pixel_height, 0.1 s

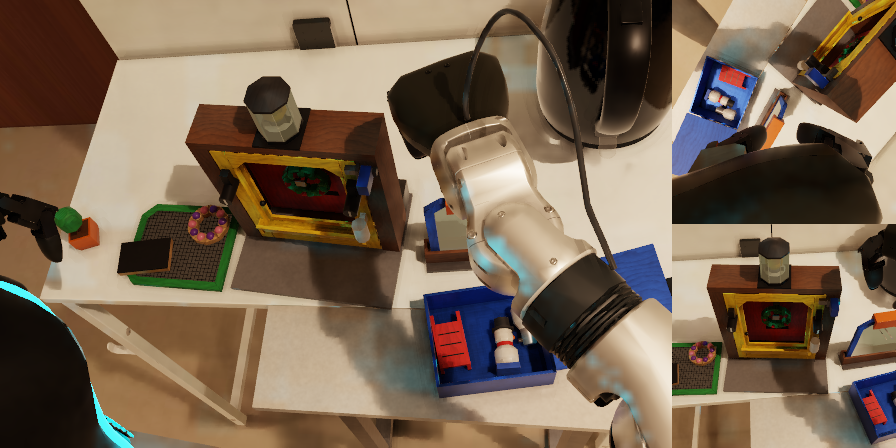R -11 496 329, -18 98 5, -47 -13 87, 30, tips -30 64 127, -27 101 122, -56 44 54. L -413 539 285, 28 94 -22, 59 1 81, 33, tips 7 64 131, 4 104 134, 43 41 59. Camera 708, -17 86 48, 98 20 0

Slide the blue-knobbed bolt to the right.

R415166216509483488499t500500500i500500500m500500500 L036270169500500500499t500500500i500499500
